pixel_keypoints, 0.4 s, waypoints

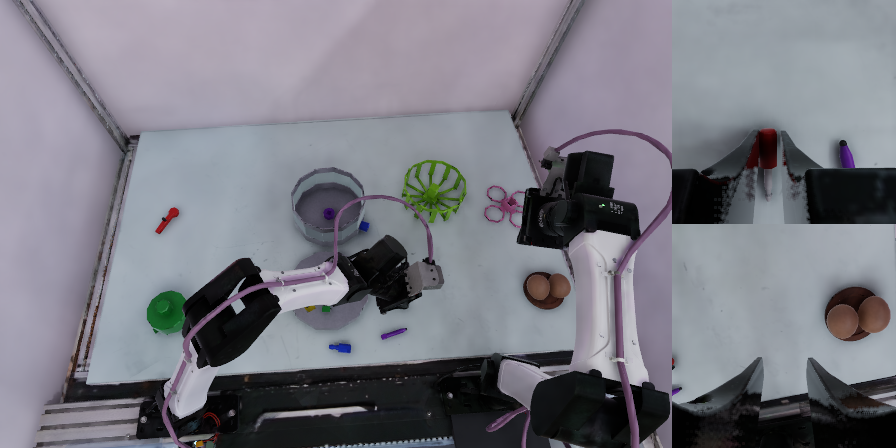R 373 25 793, 10 -1 100, 99 13 -10, 28. L 157 174 933, 73 32 60, 7 84 -53, 12. Camera 923, -1 -49 -87

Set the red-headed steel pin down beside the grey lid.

R720523500679516500707522500 L534596499571635491567596509
